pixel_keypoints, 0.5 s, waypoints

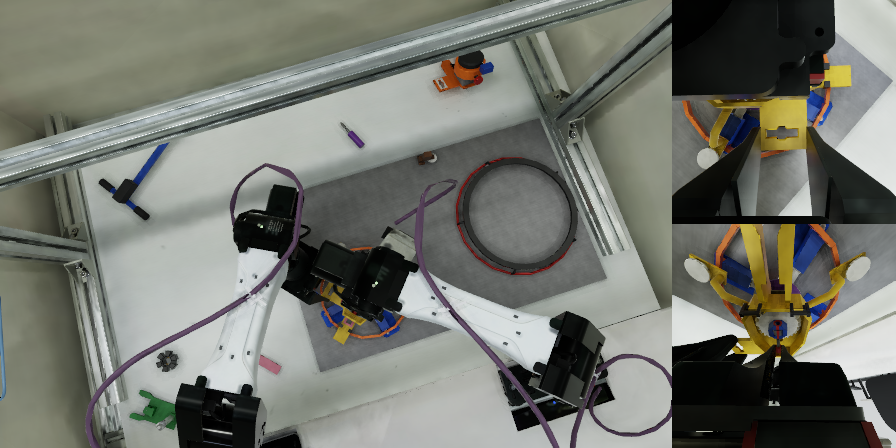R 41 150 839, -1 20 98, 86 50 -10, 8. L -17 115 846, 29 35 89, -52 84 -16, 37. Camera 956, 0 -19 -98

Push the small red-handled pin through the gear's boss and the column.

R527618496518615496528624497 L468568499488599503494585496
